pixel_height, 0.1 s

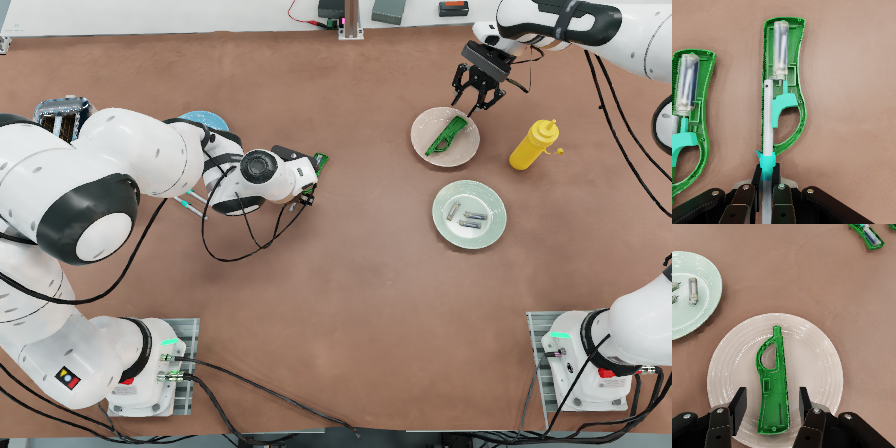R 324 932 651, -36 86 -36, -71 -1 70, 51. L -133 1034 433, 9 97 22, 93 0 -37, 12. Camera 1050, -2 95 32, 100 2 0

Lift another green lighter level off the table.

R463108118500500500501 L297192038500501500488
